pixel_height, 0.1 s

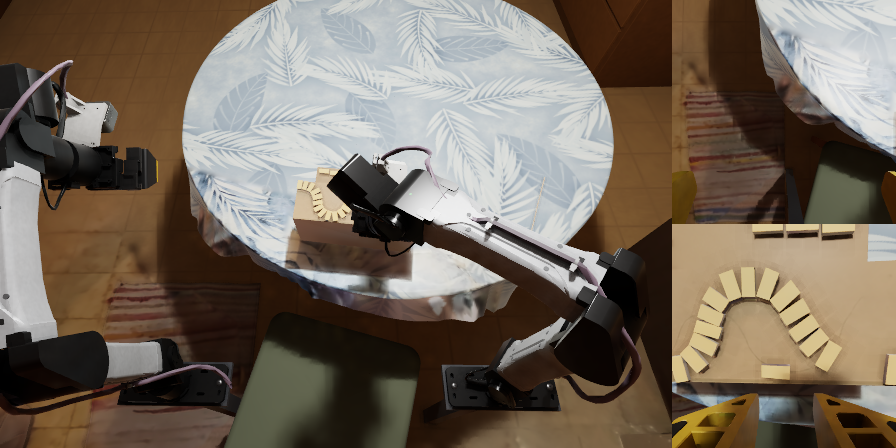R 59 653 374, -3 86 50, 99 10 -11, 27. L -370 536 397, 3 88 47, 100 -3 -1, 94. Camera 841, -2 87 49, 100 2 0

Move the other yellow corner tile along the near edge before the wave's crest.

R396217209506502507499 L117174305500500500501
